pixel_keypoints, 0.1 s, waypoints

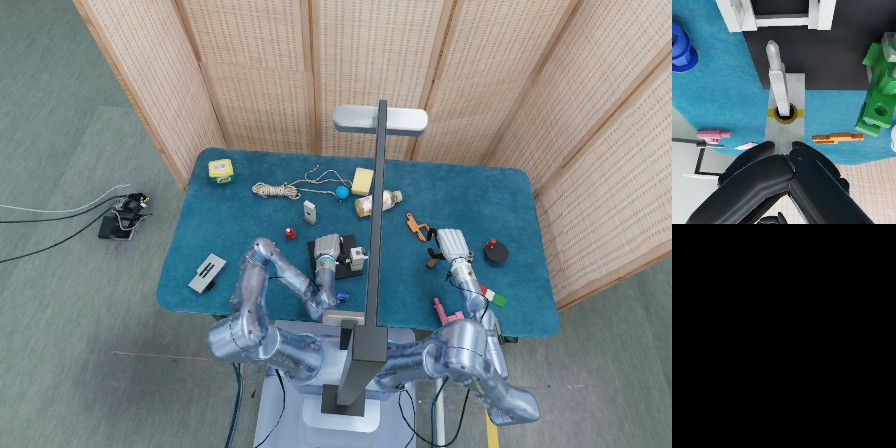R 300 67 1238, -73 11 67, -4 -99 13, 22, tips -29 100 108, -51 117 133, -52 87 95, -55 85 65, -70 83 53. L 26 108 1295, 72 30 63, -11 -85 52, 15, tips 19 102 110, 43 111 135, 38 76 82, 48 74 63, 62 70 51. Camera 1297, 2 -47 -88

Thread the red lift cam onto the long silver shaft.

R628526500593543499592519500t500500499i500499500 L478528499503531507504556497t504496509i501513504l500500500
